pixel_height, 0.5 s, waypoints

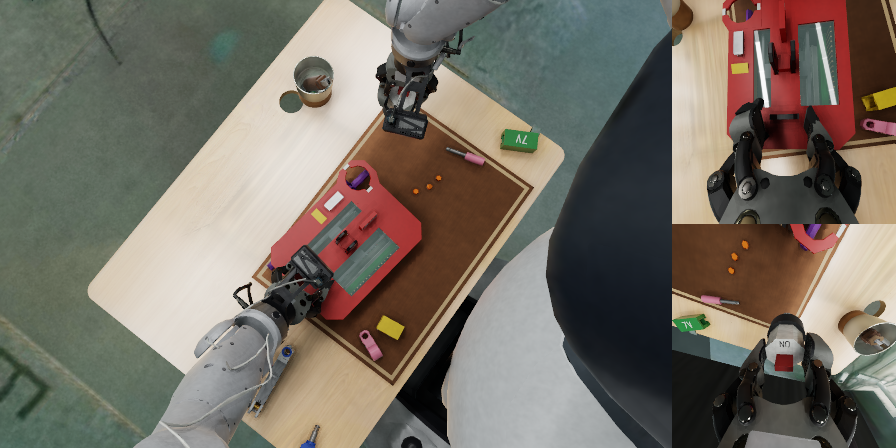R 118 969 398, -3 99 -17, -97 1 24, 50. L -36 1029 91, 47 66 58, 71 11 -70, 50. Camera 1109, 0 98 17, 100 0 0

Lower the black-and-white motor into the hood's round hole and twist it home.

R391117144500564500458 L316273080500500500499
